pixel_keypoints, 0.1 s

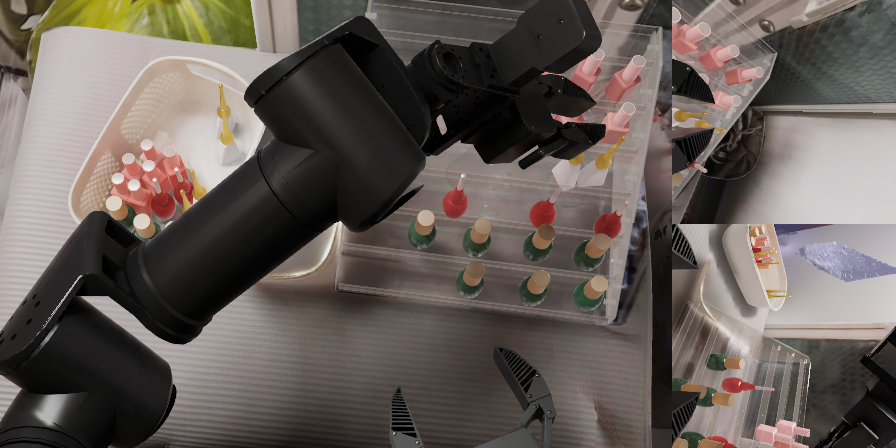R 98 126 888, -36 -78 52, 93 -35 13, 94. L 231 -97 890, 74 1 67, 29 90 -33, 21. Camera 1026, 0 -33 -94

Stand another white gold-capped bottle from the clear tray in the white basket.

R661867500550733500657668499 L669325499756375499738312501
